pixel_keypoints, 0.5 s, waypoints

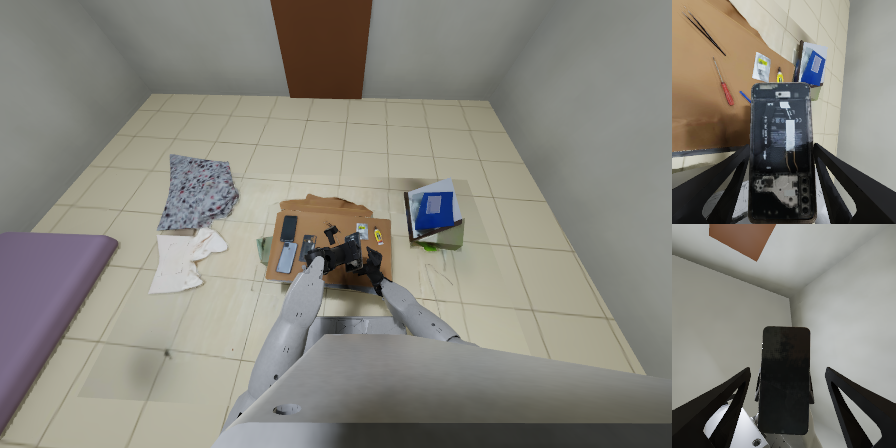R 95 118 777, -55 -79 -27, -77 35 53, 88. L 57 106 724, 55 -4 84, 78 -35 -52, 74. Base. Camera 957, 0 -47 -88

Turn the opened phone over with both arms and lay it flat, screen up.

R532564486531526481506538488 L498549500521538515509544486 B500500500
